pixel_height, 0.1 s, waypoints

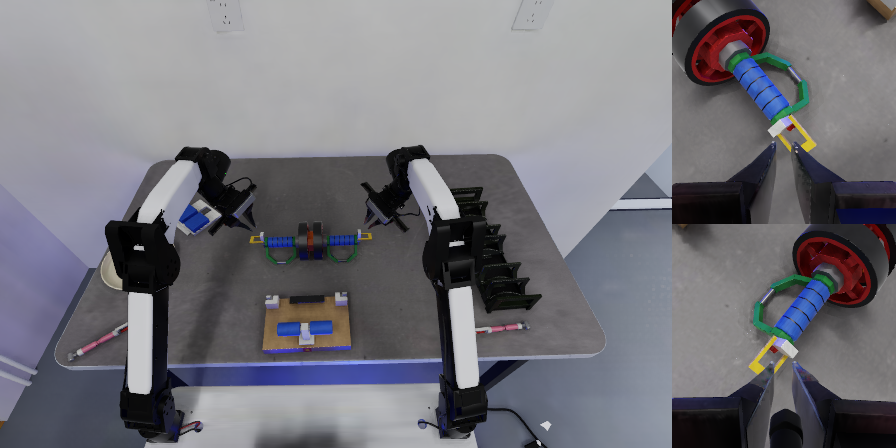R 90 693 584, -47 88 -3, -61 -30 73, 11. L -232 691 574, 42 91 -1, -59 26 -77, 12. Camera 815, 0 76 64, 100 0 0

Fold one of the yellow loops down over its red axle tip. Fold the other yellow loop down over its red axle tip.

R369225120481520515499 L251228121482480482499
